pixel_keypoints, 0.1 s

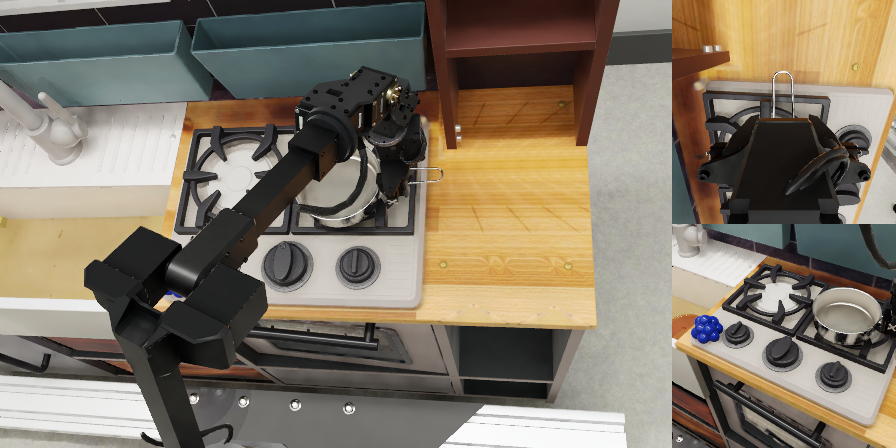R 67 -59 740, 23 37 90, -4 93 -37, 41. Camera 717, -22 -39 -89

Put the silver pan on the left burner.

R543344520561396516561464517
